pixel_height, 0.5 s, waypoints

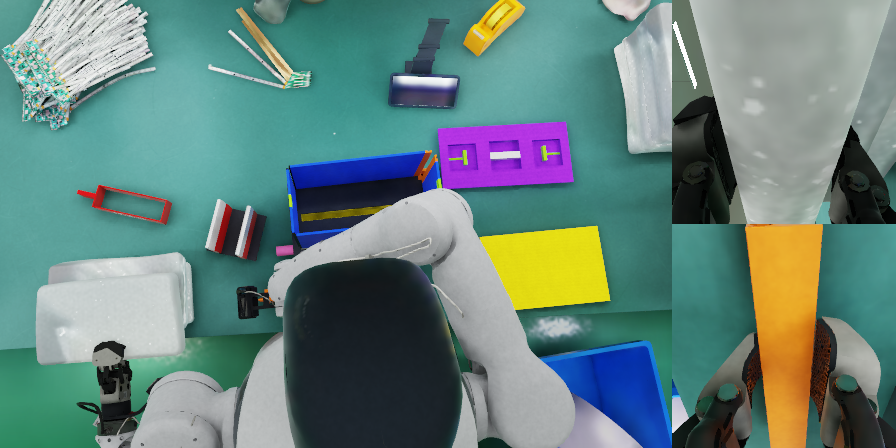R -97 1258 40, -9 100 0, -10 -1 99, 30. L -464 1165 -72, -10 1 100, 1 100 -1, 48. Camera 1279, 0 99 16, 100 0 0

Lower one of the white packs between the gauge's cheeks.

R298288121473527507480 L081348227485497474477
